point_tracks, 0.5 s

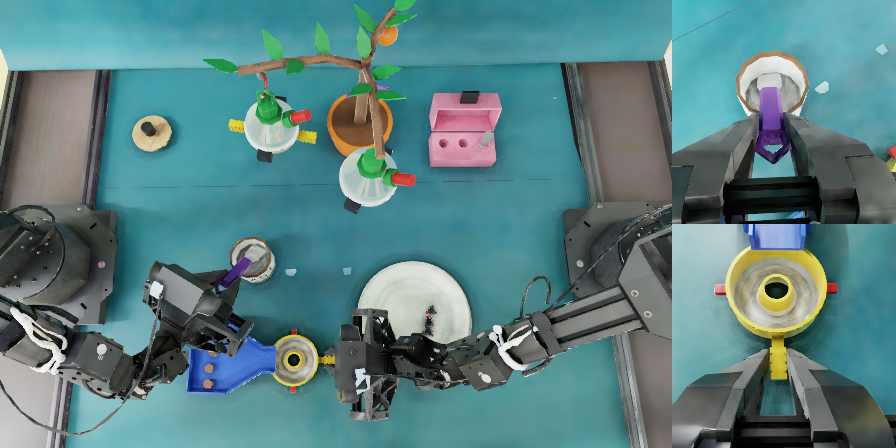R -8 211 743, -73 15 67, 2 -97 24, 12. L -159 82 714, 39 -49 78, 86 49 -13, 17. Camera 796, 0 -26 -97
0: (393.5, 363.5, 0.662)
1: (330.8, 370.8, 0.739)
2: (331.3, 349.6, 0.747)
10: (176.8, 332.6, 0.620)
11: (239.8, 285.4, 0.711)
12: (218.8, 272.7, 0.716)

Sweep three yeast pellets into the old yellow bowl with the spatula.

0: (393.4, 363.6, 0.662)
1: (330.9, 366.9, 0.741)
2: (331.2, 353.5, 0.745)
10: (136.5, 353.7, 0.537)
11: (211.1, 301.9, 0.633)
12: (199.4, 293.0, 0.636)
